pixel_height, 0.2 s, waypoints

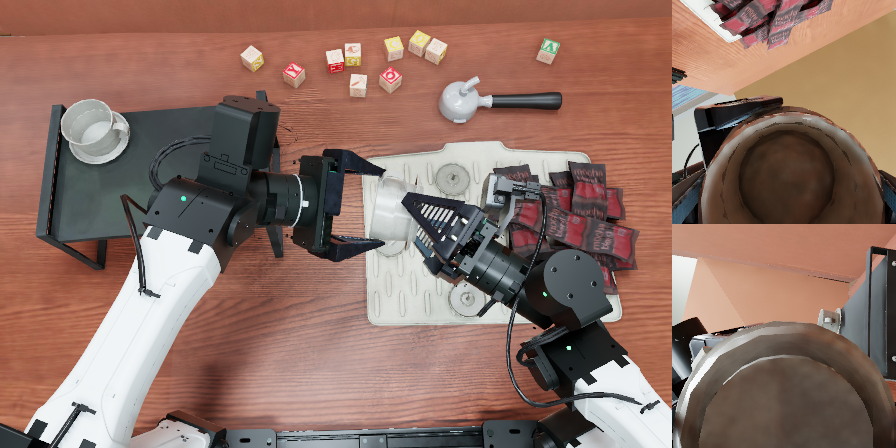R 68 606 236, -83 -5 55, 4 99 15, 93. L 29 603 248, 89 45 10, 12 -43 89, 75. Camera 895, -3 94 35, 100 3 0

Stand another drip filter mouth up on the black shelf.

R410218289500500500464 L376208292500500500459
